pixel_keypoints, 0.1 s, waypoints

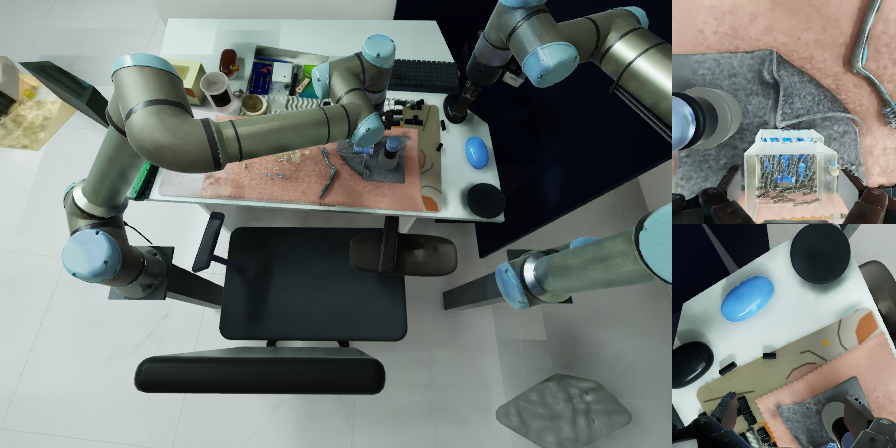R 338 -315 866, -1 33 94, -52 81 -29, 87. L 95 -290 1024, -1 33 94, -99 -15 4, 80. Camera 957, 0 -33 -94

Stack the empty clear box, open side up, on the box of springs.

R645272499635302501616347498 L534320484514356486546361486
